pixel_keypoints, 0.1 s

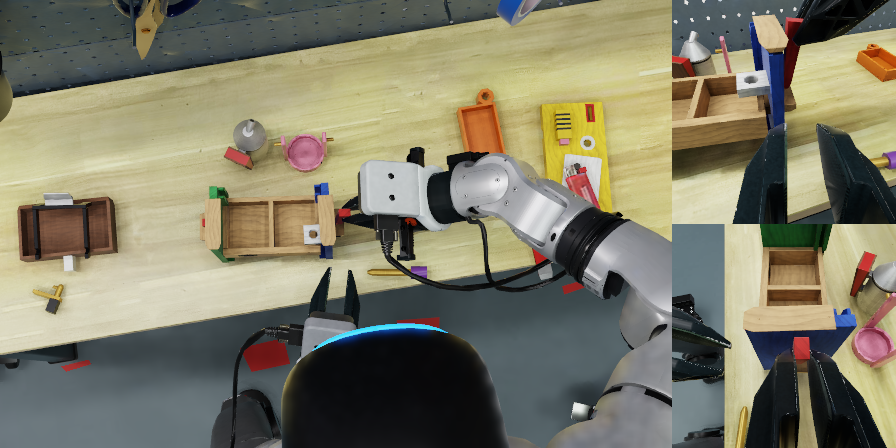R 17 -11 937, -80 13 59, -3 -98 18, 7. L 3 58 961, 12 -91 41, 99 13 -1, 17. Camera 1029, 0 -17 -99

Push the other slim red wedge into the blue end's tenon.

R615459502514499502513471501 L488749500
